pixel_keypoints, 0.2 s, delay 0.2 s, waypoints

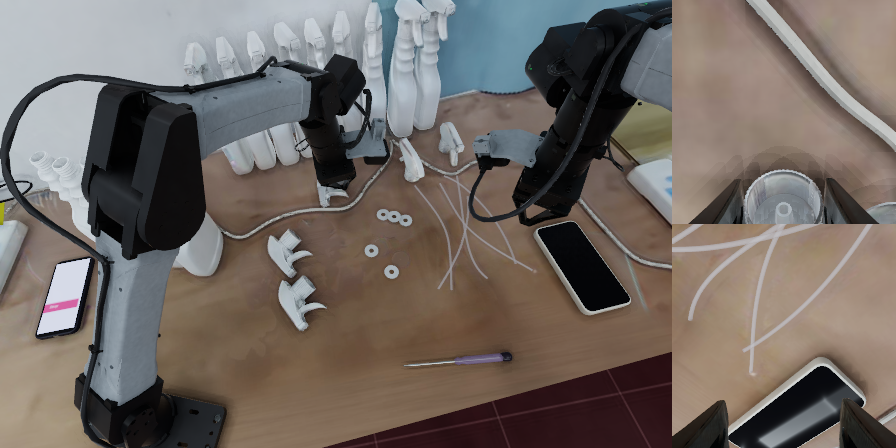R 288 -29 501, 10 55 83, 52 -74 42, 54. L 9 -94 680, 21 37 91, 18 90 -40, 40. Camera 552, -9 -52 -85

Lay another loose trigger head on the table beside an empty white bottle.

R738374475691492485704440481 L468349340494427373486389370
